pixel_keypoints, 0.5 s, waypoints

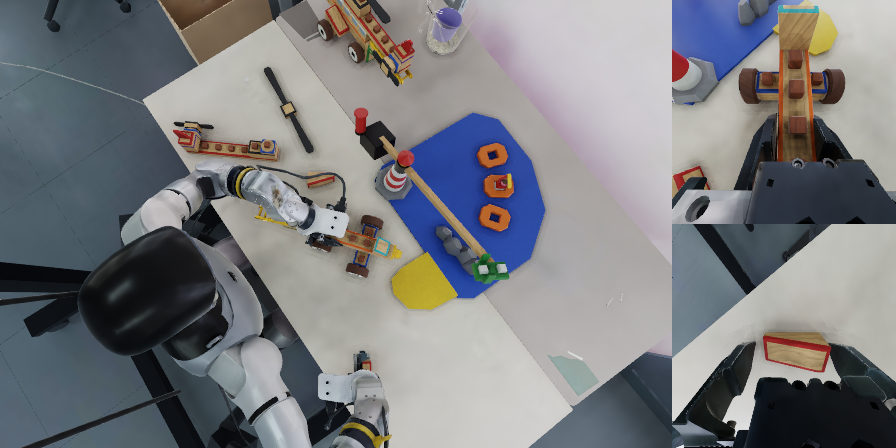R 58 333 837, 1 18 98, 0 -98 18, 81. L 15 29 850, 67 35 66, -30 93 -19, 31. Camera 900, 0 -19 -98

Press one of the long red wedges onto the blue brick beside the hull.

R530748500527768500526690501 L468491504503539503511498505
